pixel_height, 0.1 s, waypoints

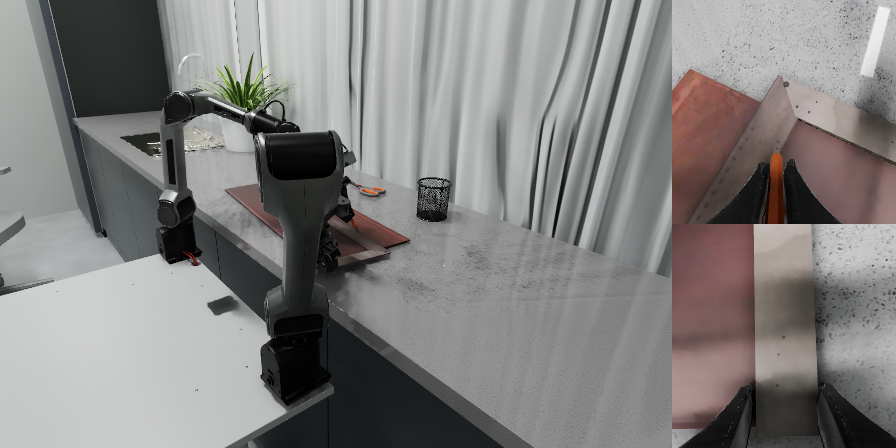R -17 407 759, 38 90 23, 53 -1 -85, 32. L 27 352 884, 64 68 -37, -52 2 -85, 7. Camera 430, 0 39 92, 100 0 0

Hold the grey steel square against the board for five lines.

R330259032505501496468 L339210078499487504493
